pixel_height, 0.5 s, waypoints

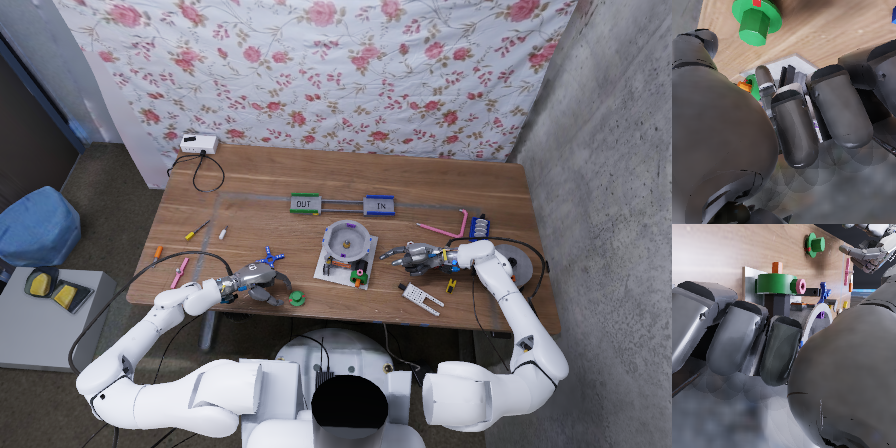R 200 1119 515, -83 14 -53, 21 -81 -54, 94, tips -72 -111 227, -73 -228 226, -21 -142 134, -1 -145 130, 17 -145 120. L -140 1187 437, 45 87 -20, 41 0 91, 41, tips -79 142 217, -79 194 217, -35 150 115, -15 151 116, 7 157 113. Camera 1264, 2 86 51, 100 -2 0

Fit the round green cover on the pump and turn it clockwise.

R390265145500500500501 L295296032499500500502t500501500
